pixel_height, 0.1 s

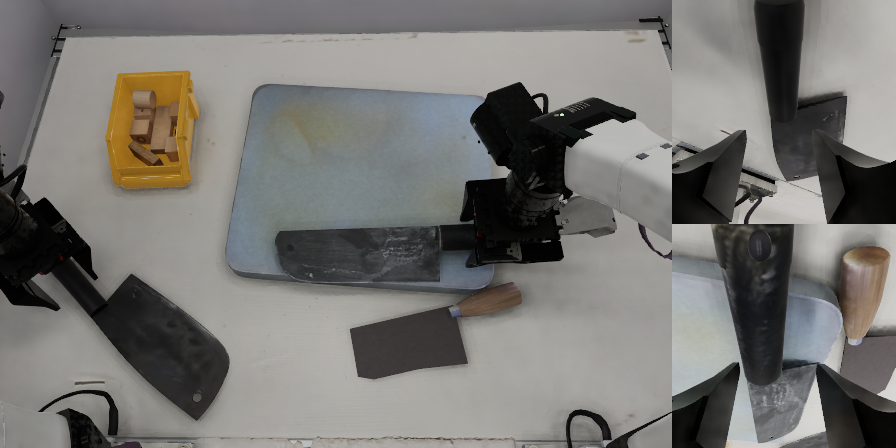R 168 653 292, 4 100 6, 4 5 -100, 63. L -380 666 235, -2 100 -2, 71 3 71, 58. Camera 736, -2 90 43, 100 3 0

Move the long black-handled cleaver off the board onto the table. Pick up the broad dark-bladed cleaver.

R464229084510500507501 L075289051497500503499
